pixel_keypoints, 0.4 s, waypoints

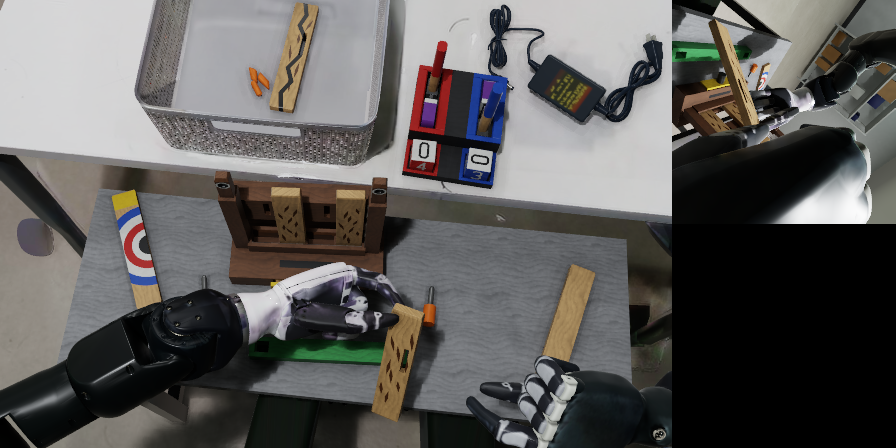R 135 160 697, -87 -5 49, -49 19 -85, 27, tips -29 86 167, -31 136 176, -32 98 117, -51 101 113, -69 103 108. L 67 95 773, 92 30 -25, 38 -53 75, 11, tips -12 103 167, -14 136 176, 0 104 118, 20 108 119, 38 109 119. Camera 875, 0 -36 -93

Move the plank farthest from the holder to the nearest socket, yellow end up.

R772784499649733503630766494t500501500 L495530454602567397590579406t500500500i500500500r500500500
